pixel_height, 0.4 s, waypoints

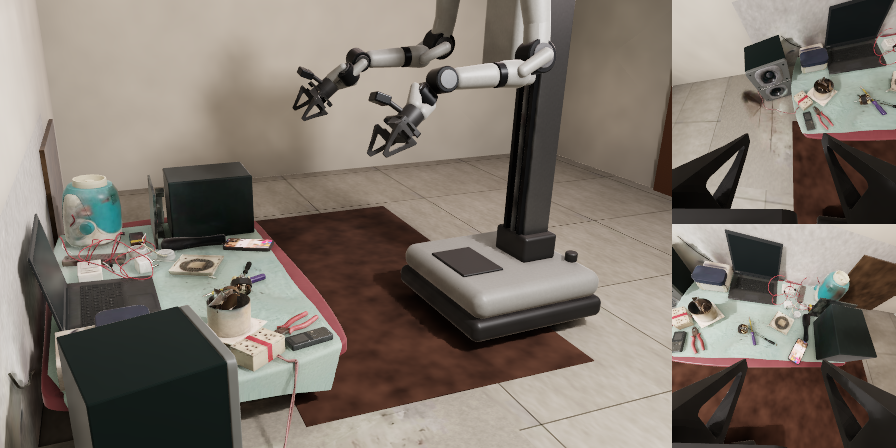R -111 361 2021, -74 65 -15, -36 -20 91, 89. L 104 363 1497, -65 65 -40, -35 20 91, 89. Base. Camera 873, 0 34 94, 100 0 0

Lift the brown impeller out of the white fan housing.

B519497500
